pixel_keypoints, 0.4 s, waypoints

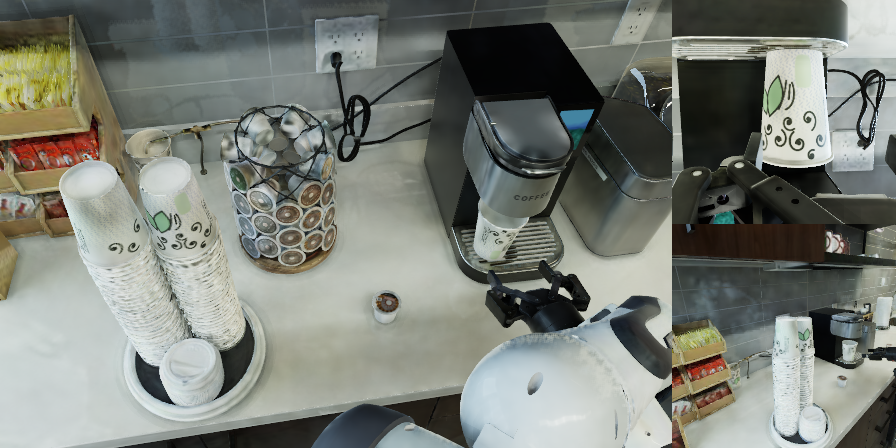R 299 75 898, -22 -59 78, -97 16 -15, 88. Camera 865, 0 -63 -78

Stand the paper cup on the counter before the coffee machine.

R720633508711547507652565508
